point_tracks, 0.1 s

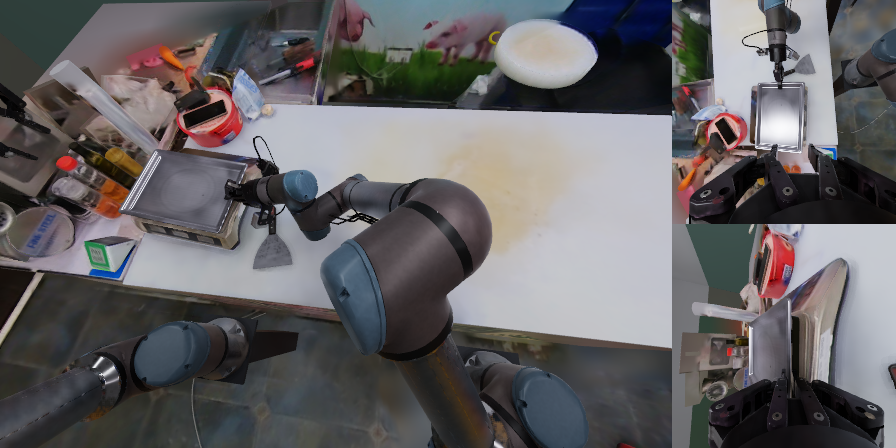R -324 -82 765, -81 3 58, 54 42 73, 9. L -559 -151 459, 11 22 97, -18 96 -20, 51. Camera 752, -7 -40 -91
0: (255.3, 193.3, 0.695)
1: (226.7, 194.9, 0.754)
2: (234.8, 199.6, 0.775)
10: (-79.0, 95.7, 0.342)
11: (25.1, 159.9, 0.452)
12: (41.2, 125.5, 0.466)

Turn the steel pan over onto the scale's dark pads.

0: (255.2, 193.3, 0.695)
1: (227.6, 195.5, 0.756)
2: (233.9, 199.1, 0.773)
10: (-78.8, 95.8, 0.342)
11: (25.3, 159.9, 0.452)
12: (41.3, 125.6, 0.466)
